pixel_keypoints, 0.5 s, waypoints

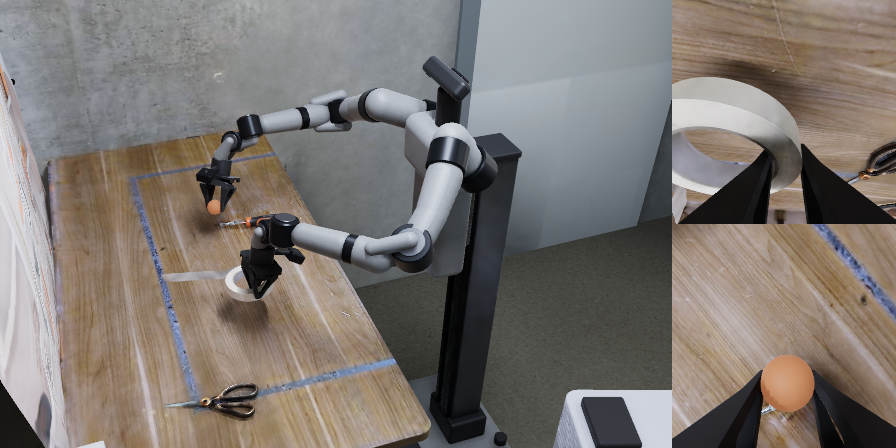R -337 -48 2092, -15 98 12, -95 -18 25, 39. L -190 162 1792, -17 86 48, 50 50 -71, 23. Base. Camera 1247, 0 -83 -56

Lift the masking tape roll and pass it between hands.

R386406497389472498372468497 L427531497425601498419589495 B500500500
